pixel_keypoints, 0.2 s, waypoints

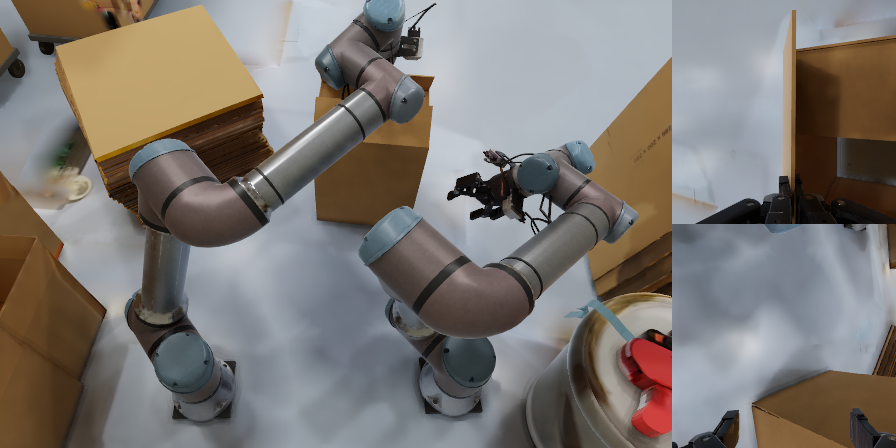R 311 -44 1196, -63 30 72, -74 -52 -43, 87. L 102 -368 1164, 4 7 100, -10 99 -7, 4. Camera 1211, 1 -57 -82

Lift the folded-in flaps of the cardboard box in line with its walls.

R664449500636492501608456499 L554218476553251479555241477
